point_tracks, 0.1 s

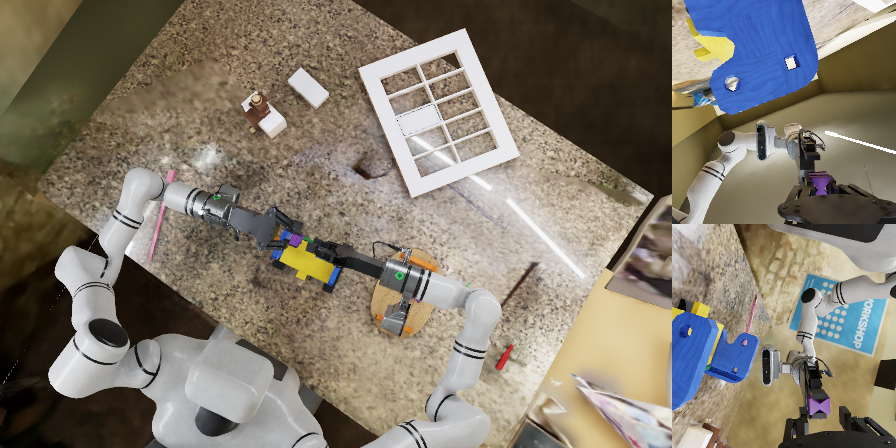R -38 43 903, -93 -33 18, -24 15 -96, 39. L -81 28 910, 93 33 -17, 29 -93 -22, 19. Camera 1163, 1 -11 -99
0: (374.5, 267.9, 0.882)
1: (320.4, 243.3, 0.931)
2: (312.0, 249.3, 0.875)
10: (239.9, 218.0, 0.930)
11: (297.3, 229.0, 0.905)
12: (291.9, 247.4, 0.914)

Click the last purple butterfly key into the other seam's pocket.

0: (371.1, 266.9, 0.882)
1: (317.3, 242.6, 0.932)
2: (308.5, 248.7, 0.875)
10: (239.9, 218.0, 0.930)
11: (296.0, 233.5, 0.907)
12: (293.2, 242.9, 0.912)
